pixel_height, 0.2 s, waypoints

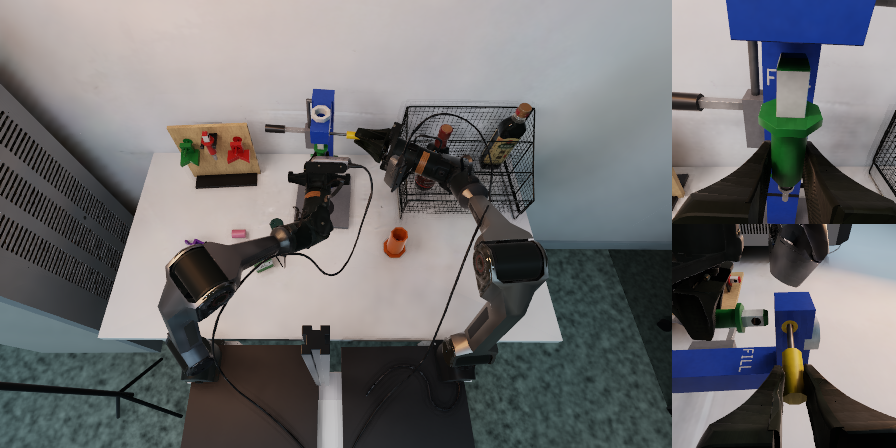R 68 620 533, -91 -5 42, 4 -100 -3, 15. L -23 710 548, 5 18 98, 100 -1 -5, 20. Camera 965, 2 89 46, 100 -2 0

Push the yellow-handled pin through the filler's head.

R362138344500500499487 L321156258500500500487
